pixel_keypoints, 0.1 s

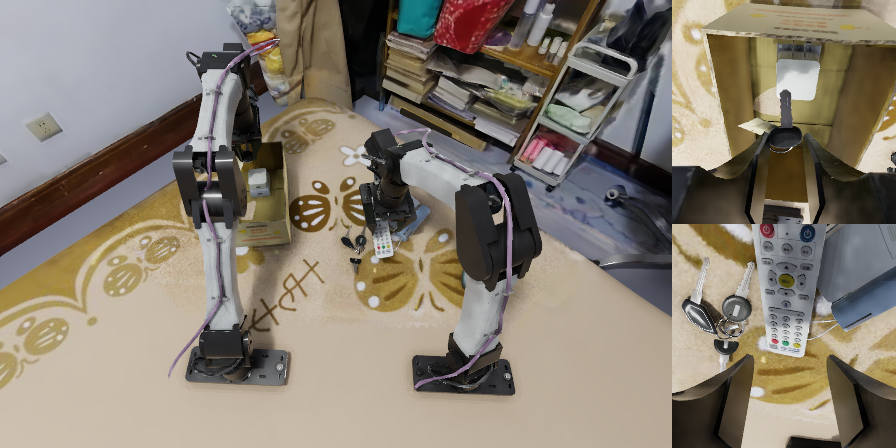R 118 8 918, -5 38 92, 99 -12 10, 61. L -213 -168 925, -6 36 93, 99 -10 11, 28. Camera 846, 1 -55 -83

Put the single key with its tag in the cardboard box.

R557466499530499502565493501 L407351497420392498412392502
